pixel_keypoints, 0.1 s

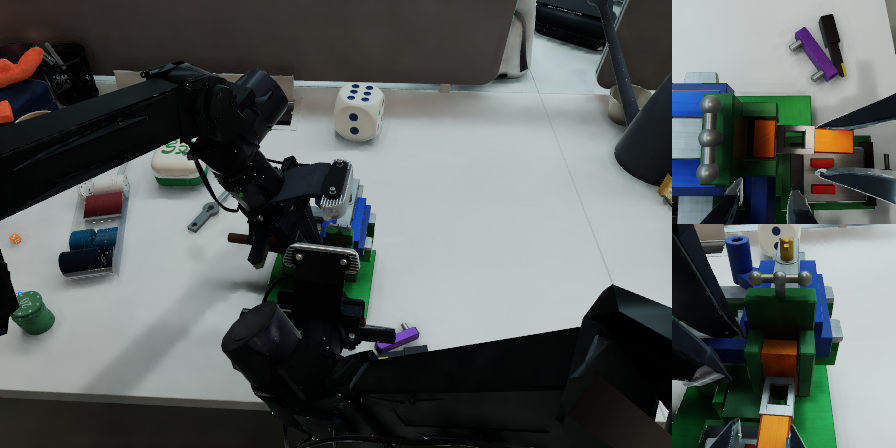R -11 79 629, 11 -45 89, 99 12 -7, 25. L -31 30 643, 53 64 55, -18 72 -67, 25. Camera 616, 0 -68 -73

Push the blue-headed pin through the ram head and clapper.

R478699500476596501515604498 L411437504465558504473514509
